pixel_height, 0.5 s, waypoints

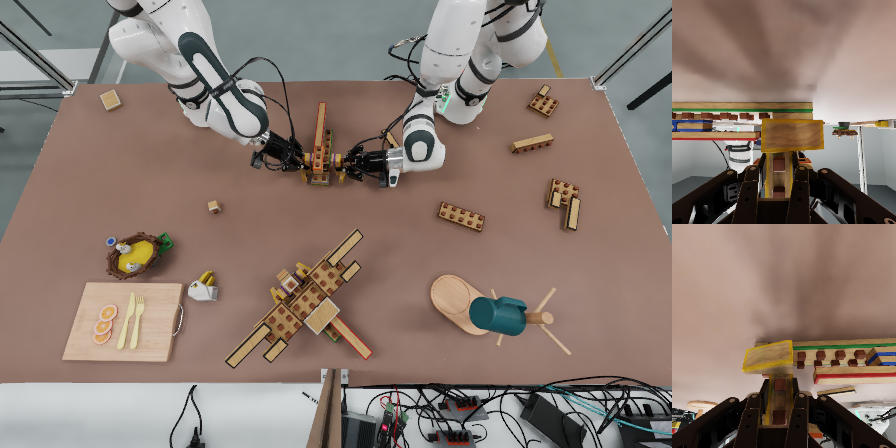R -121 856 545, 71 70 -6, 8 0 100, 31. L -3 857 539, -97 25 7, -7 2 -100, 32. Camera 939, -2 94 34, 100 2 0

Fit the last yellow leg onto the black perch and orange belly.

R307163084500500501469 L337165081501499500469
